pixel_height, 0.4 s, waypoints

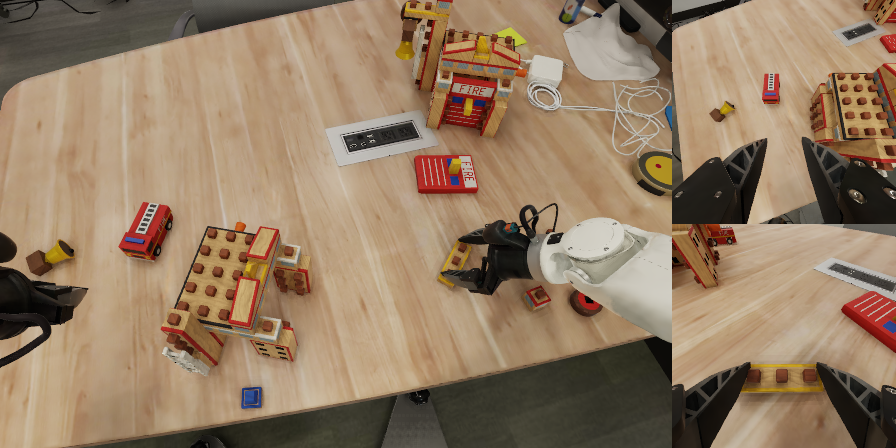R 233 713 349, -60 71 36, 51 0 86, 77. L -361 520 206, 9 86 50, 98 0 -18, 41. Camera 744, 0 86 51, 100 0 0

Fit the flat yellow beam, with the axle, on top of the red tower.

R465247076501500500459 L063293223500500500501
